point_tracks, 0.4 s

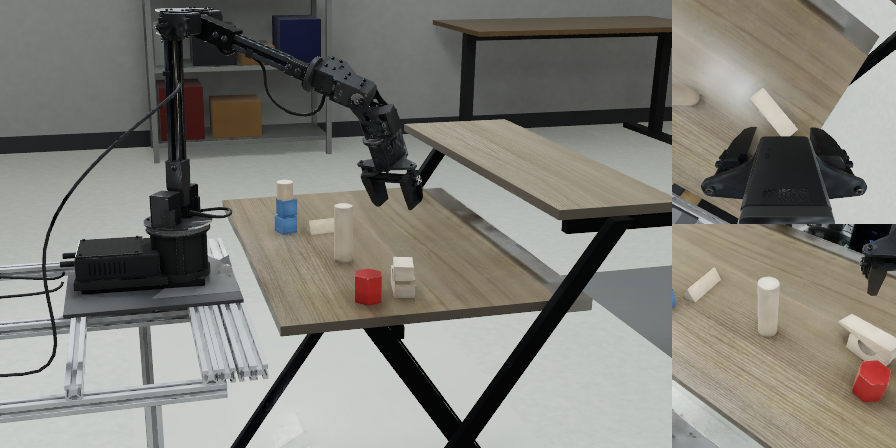R 85 -38 1269, 31 84 44, 73 9 -68, 56. Camera 494, 0 -95 -30
0: (371.6, 121.3, 1.216)
1: (375.9, 195.3, 1.294)
2: (417.6, 198.8, 1.243)

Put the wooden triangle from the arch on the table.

0: (388.6, 129.6, 1.236)
1: (376.2, 207.2, 1.303)
2: (425.4, 208.8, 1.269)
